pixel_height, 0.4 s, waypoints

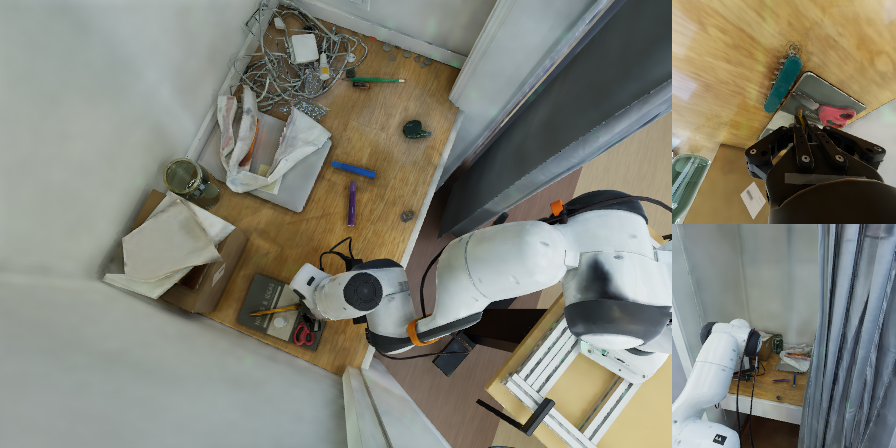R -89 1078 7, -41 91 -6, 15 0 -99, 6. Camera 1102, 0 98 20, 100 0 0

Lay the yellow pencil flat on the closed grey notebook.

R301305024500499499494
